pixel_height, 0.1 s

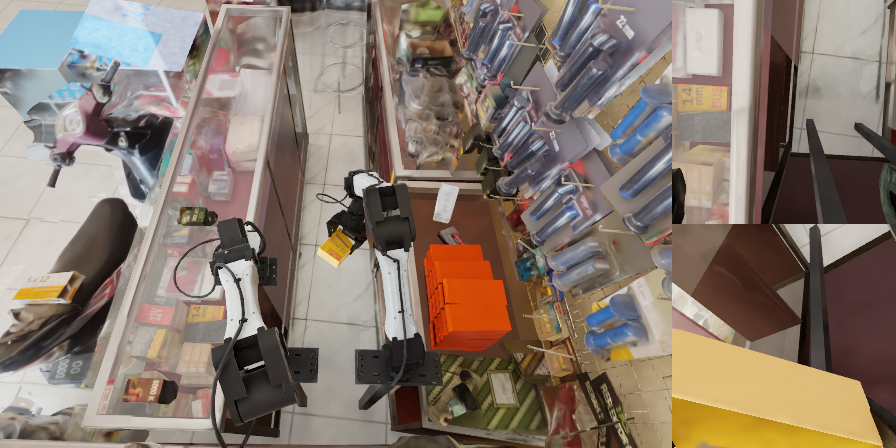R 33 1007 522, -32 89 -32, 80 8 -59, 77. L -209 876 364, -12 95 29, 99 11 5, 98. Camera 1119, 1 86 51, 100 -2 0

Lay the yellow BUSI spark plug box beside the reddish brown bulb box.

R331238144504501508479 L271263242510533504501
